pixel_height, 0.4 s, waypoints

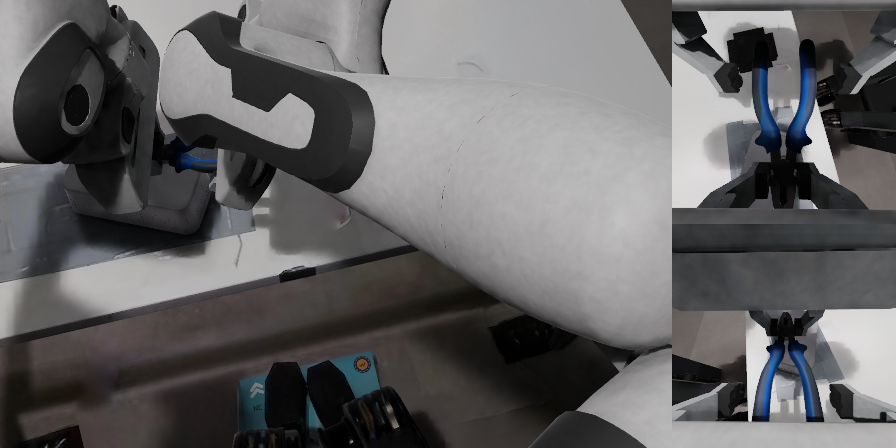R -122 666 456, -48 87 -1, -2 0 100, 78. L -197 678 455, 18 98 1, 4 1 -100, 21. Camera 837, 0 88 47, 100 0 0

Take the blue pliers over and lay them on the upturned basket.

R308122218500499500499 L132148145499510502479
